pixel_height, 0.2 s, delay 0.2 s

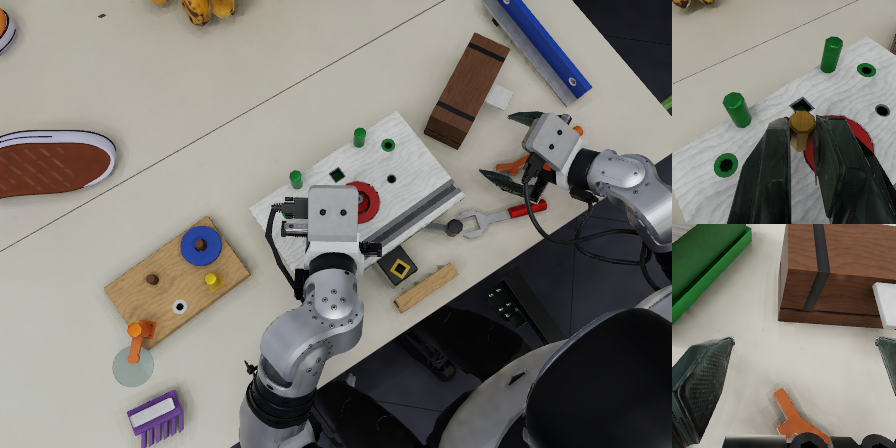R 233 716 295, -69 54 49, 48 -16 86, 82. L 0 634 195, 0 50 87, 100 1 -1, 12. Camera 771, 1 97 25, 100 -1 0

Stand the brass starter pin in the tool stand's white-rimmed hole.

R501146055 L291220139500490499488
